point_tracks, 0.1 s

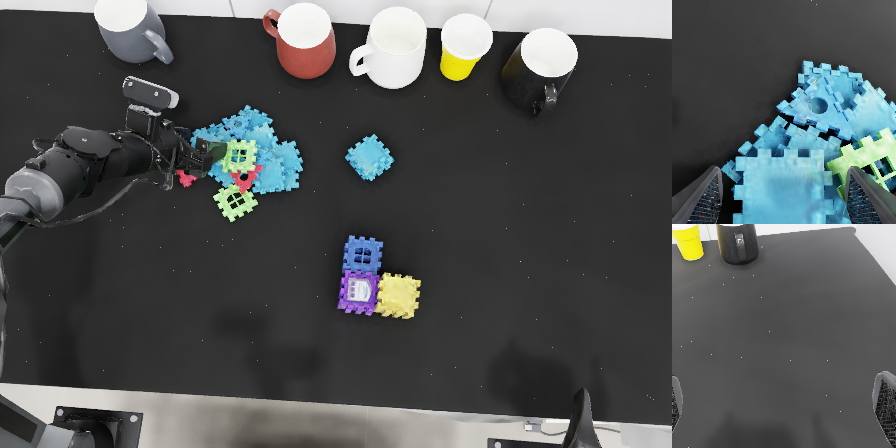R 302 191 566, 19 -72 67, 97 22 -5, 100. L -201 -124 843, 47 -23 85, 86 36 -37, 66. Camera 798, 0 -28 -96
0: (658.5, 545.8, 0.485)
1: (576.7, 400.5, 0.569)
2: (695.9, 428.6, 0.563)
10: (140.5, 151.3, 0.741)
11: (224.0, 150.3, 0.827)
12: (180.3, 132.9, 0.859)

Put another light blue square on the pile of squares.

0: (658.7, 545.9, 0.485)
1: (577.0, 400.5, 0.569)
2: (696.3, 428.7, 0.563)
10: (140.5, 151.3, 0.741)
11: (224.3, 150.3, 0.827)
12: (179.9, 132.7, 0.859)
